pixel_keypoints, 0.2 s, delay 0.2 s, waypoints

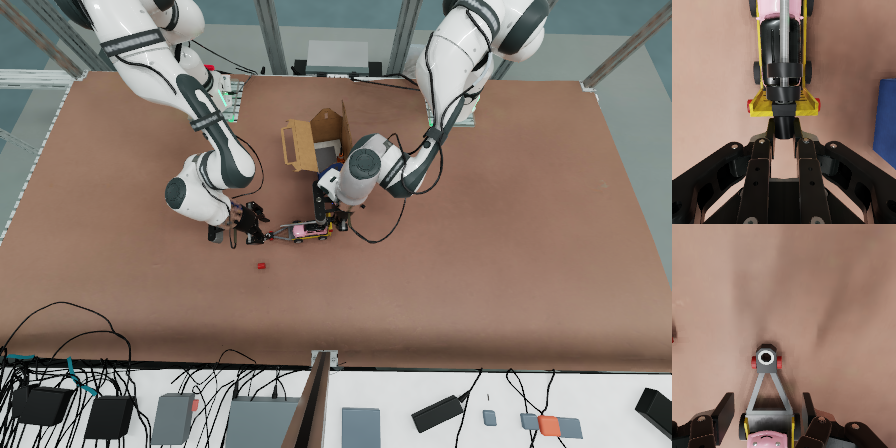R -239 19 903, 34 26 90, -11 -94 31, 61. L 1 -16 878, -18 32 93, -11 -95 30, 20. Camera 932, 1 -32 -95

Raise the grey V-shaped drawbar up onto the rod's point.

R415504556436530552435503547 L508473501500489497501497504
